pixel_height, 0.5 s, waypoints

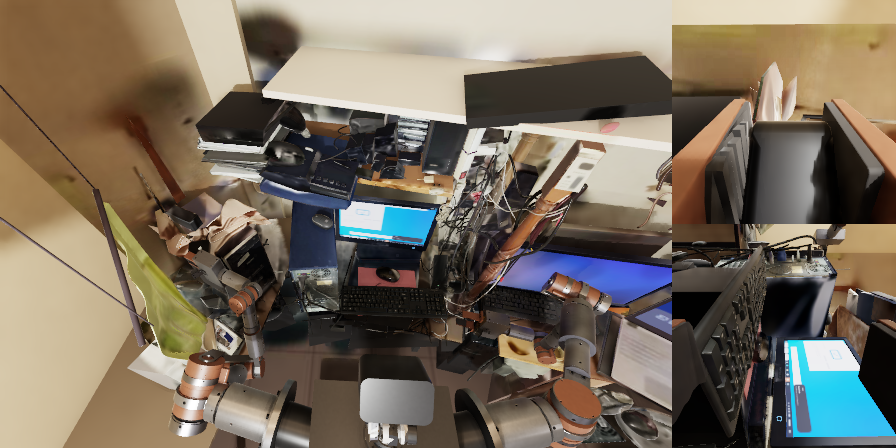R 479 1109 425, -96 -1 26, 1 -100 0, 66. L -539 869 561, -89 0 45, 0 -100 1, 27. Camera 1183, -1 77 64, 100 2 0

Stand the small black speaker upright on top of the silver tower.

R463318074500500500501 L198256341500498501493
